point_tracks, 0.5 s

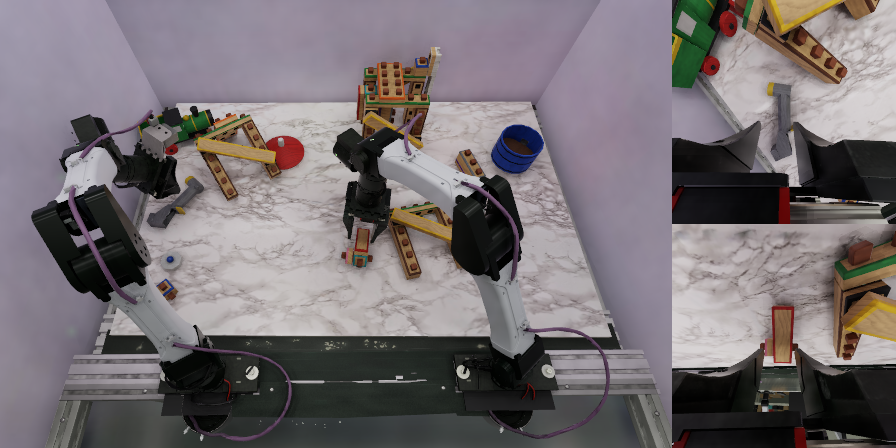R 59 20 882, -7 54 84, 99 17 -2, 49. L -407 -102 918, 35 -13 93, 82 53 -24, 50. Camera 848, 0 -48 -88
0: (368.6, 202.5, 0.781)
1: (346.7, 230.1, 0.883)
2: (376.0, 235.1, 0.881)
10: (125.8, 183.6, 0.807)
11: (179.0, 189.3, 0.910)
12: (158.5, 175.0, 0.926)

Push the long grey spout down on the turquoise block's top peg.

0: (373.2, 189.7, 0.759)
1: (350.6, 220.3, 0.860)
2: (381.0, 225.2, 0.858)
10: (134.5, 183.4, 0.820)
11: (183.3, 196.7, 0.925)
12: (163.1, 183.7, 0.944)
